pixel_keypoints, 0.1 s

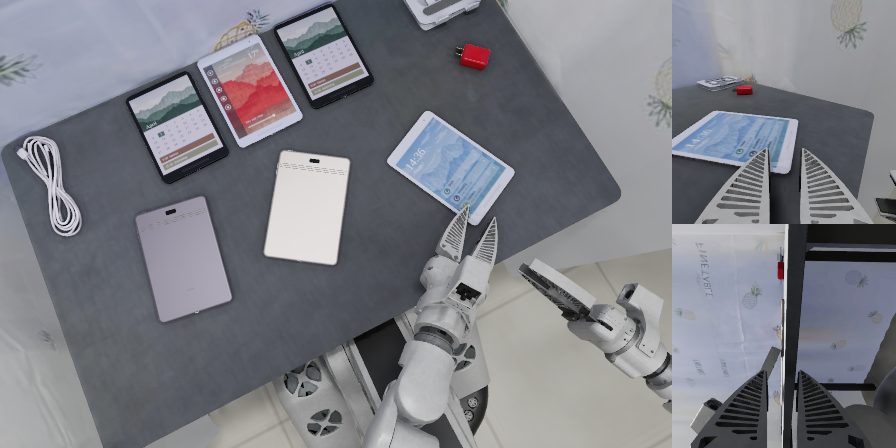R 346 80 770, -77 -62 13, 0 20 98, 39. L 248 -7 769, 43 -72 55, 89 45 -10, 39. Base. Camera 774, 0 -20 -98

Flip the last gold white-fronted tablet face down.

R752634500704565496688570503 L626585497661516497628491497 B500500500
